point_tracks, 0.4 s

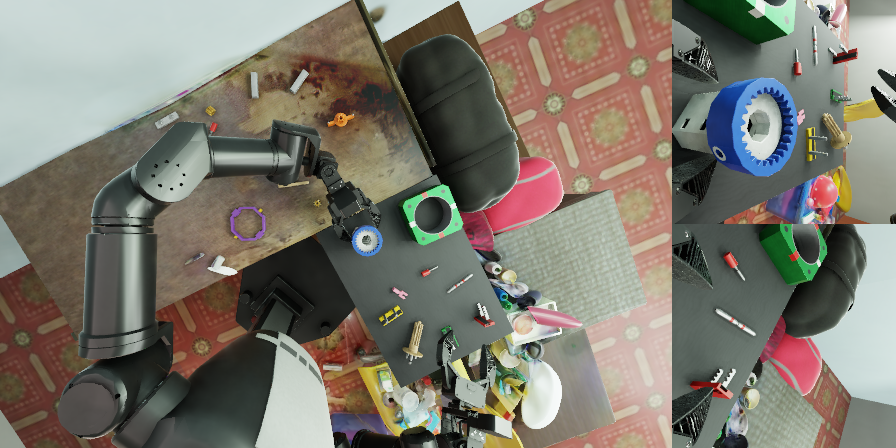R 352 294 740, 34 -78 52, 90 43 5, 92. L 82 30 797, 45 68 58, -86 51 6, 72. Camera 819, 0 11 -99
0: (463.9, 383.4, 0.677)
1: (449.9, 325.9, 0.737)
2: (487.0, 343.2, 0.743)
10: (347.0, 204.0, 0.727)
11: (350.9, 242.6, 0.799)
12: (378.7, 226.1, 0.794)

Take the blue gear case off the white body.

10: (348.4, 207.0, 0.734)
11: (352.1, 245.0, 0.806)
12: (379.6, 228.8, 0.801)
